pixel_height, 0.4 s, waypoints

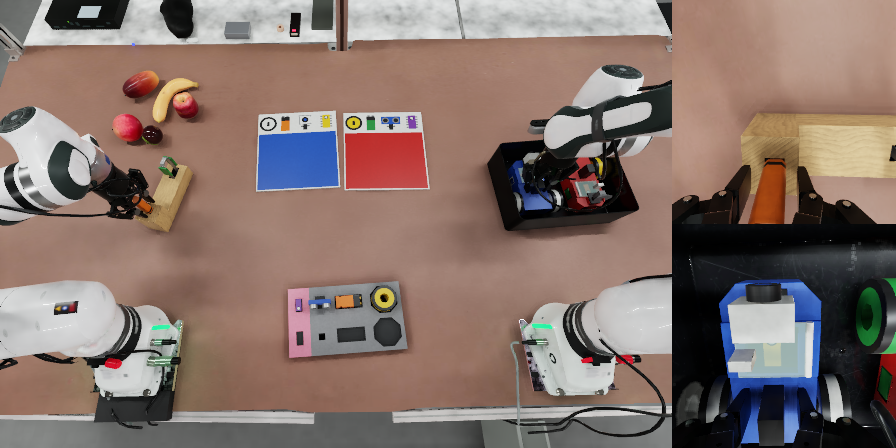R 541 863 436, 1 98 -20, 100 0 6, 42. L -526 836 370, 10 99 -4, 22 1 97, 41. Camera 936, -2 93 36, 100 2 0

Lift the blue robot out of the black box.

R537187074500500500500 L144207102500500500501
